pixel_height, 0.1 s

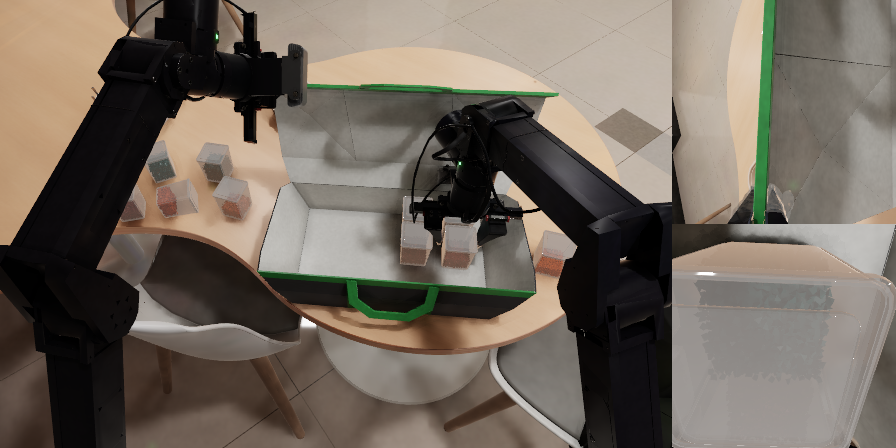R 180 650 414, 0 99 -11, 99 -1 -12, 57. L -94 437 565, 56 59 57, -7 73 -68, 5. Camera 704, -3 82 57, 100 4 0

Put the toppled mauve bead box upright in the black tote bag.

R462235083501499500507 L286085267500500500495
